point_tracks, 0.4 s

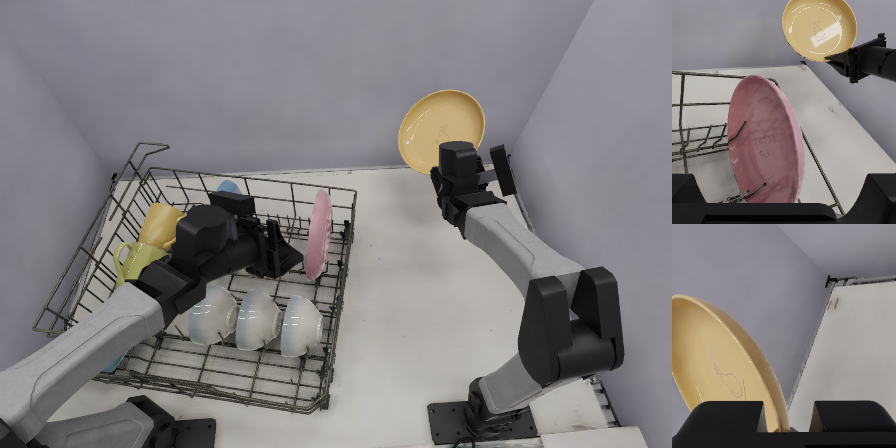R 235 -116 874, 34 -43 83, 39 87 30, 6. L -86 61 740, 68 -26 69, 73 17 -66, 44. Camera 844, 0 -57 -82
0: (434.5, 191.7, 0.773)
1: (439.6, 166.7, 0.870)
2: (443.2, 177.2, 0.877)
10: (235.9, 278.9, 0.657)
11: (301.6, 260.4, 0.719)
12: (279.4, 252.8, 0.760)

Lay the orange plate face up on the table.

0: (451.9, 203.1, 0.806)
1: (449.7, 190.4, 0.918)
2: (450.0, 198.9, 0.922)
10: (235.5, 287.3, 0.663)
11: (303.2, 270.7, 0.716)
12: (283.1, 257.9, 0.759)
